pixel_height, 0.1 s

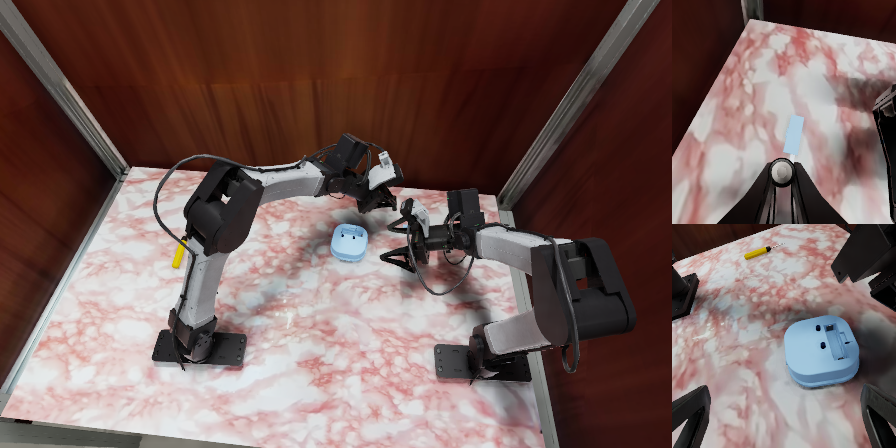R 125 735 424, -90 41 14, 26 23 94, 97. L 137 736 545, 81 59 6, 12 -7 -99, 13. Camera 849, 0 84 54, 100 0 0

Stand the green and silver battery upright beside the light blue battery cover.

R388245119516493502501 L400201086498480512487
